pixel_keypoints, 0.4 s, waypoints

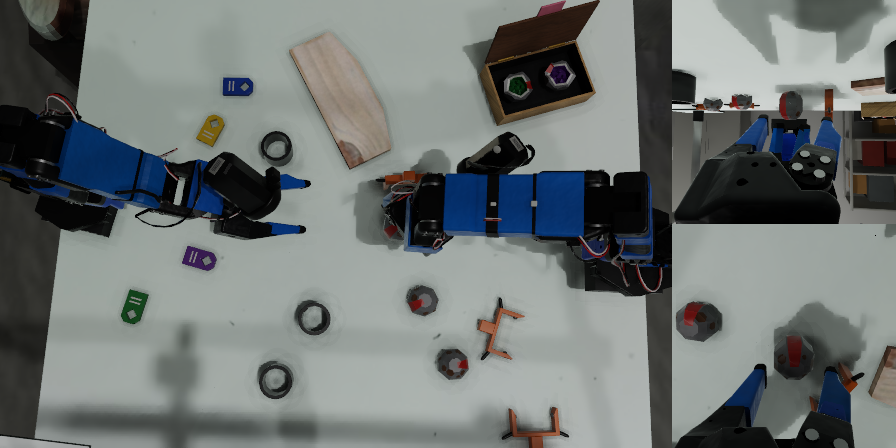R 84 2 666, 1 17 99, -59 -80 14, 45. L -50 -13 673, 86 22 46, 15 -97 17, 47. Camera 722, 0 -16 -99

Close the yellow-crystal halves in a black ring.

R666483491624544495591470476 L433477608532461542523544541
